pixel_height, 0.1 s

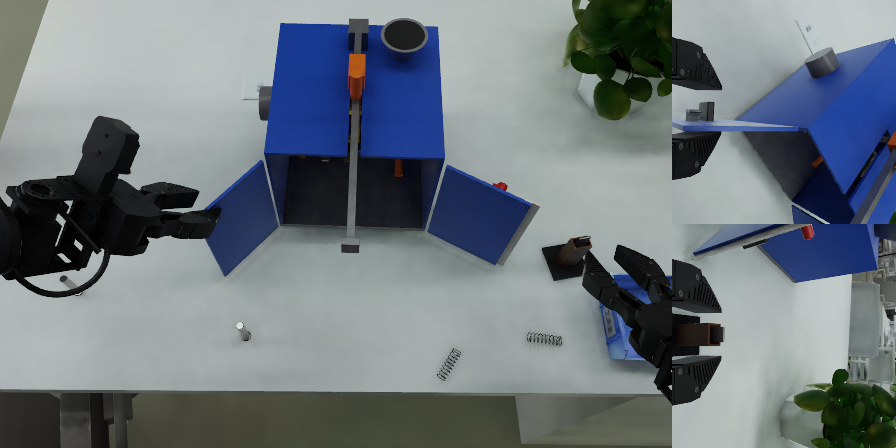R 382 753 331, -17 45 87, 98 1 19, 42. L -197 671 375, 41 76 50, 77 0 -64, 39. Camera 871, -1 89 46, 100 1 0

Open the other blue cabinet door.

L188189200500514501501
